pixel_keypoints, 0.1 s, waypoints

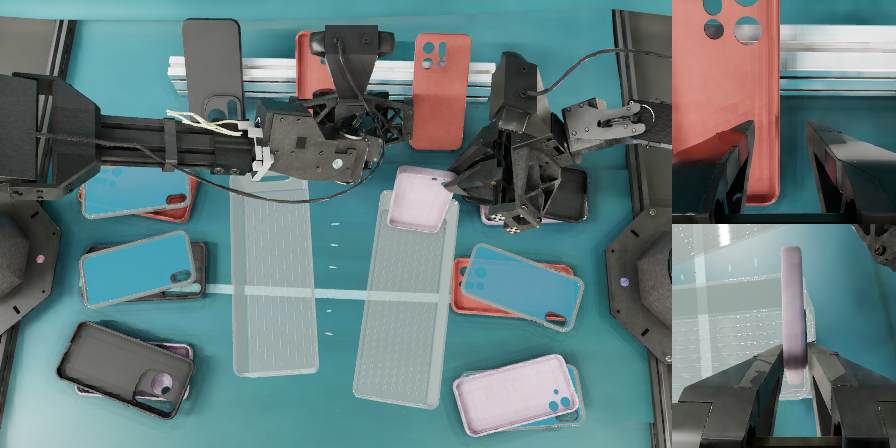R 140 -53 691, -71 21 67, 18 -87 46, 11. L 18 -163 797, 3 -45 89, 100 2 -3, 28. Camera 790, -2 -28 -96

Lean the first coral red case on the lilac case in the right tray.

R717386500618442504620421496 L511349504532309503493309504
